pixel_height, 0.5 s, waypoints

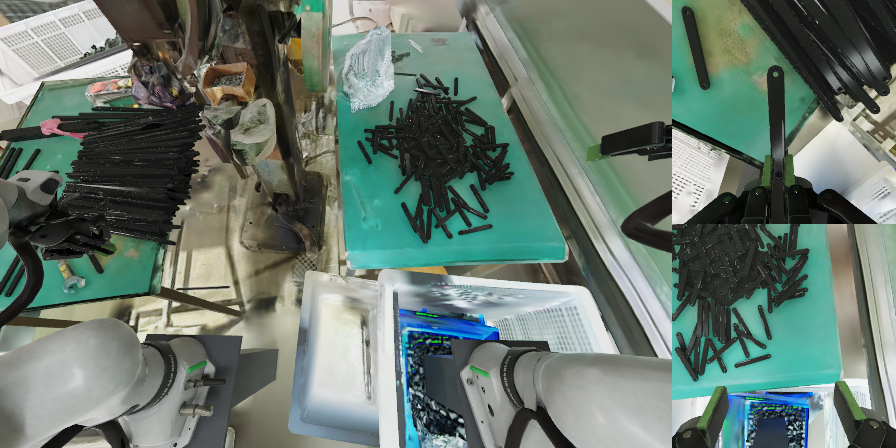R 457 315 273, 3 89 45, 100 -3 -1, 91. L -546 563 200, 3 100 1, 76 -2 65, 12. Camera 690, 0 90 43, 100 0 0

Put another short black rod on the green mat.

R619155375500500500501 L106267037499493503488
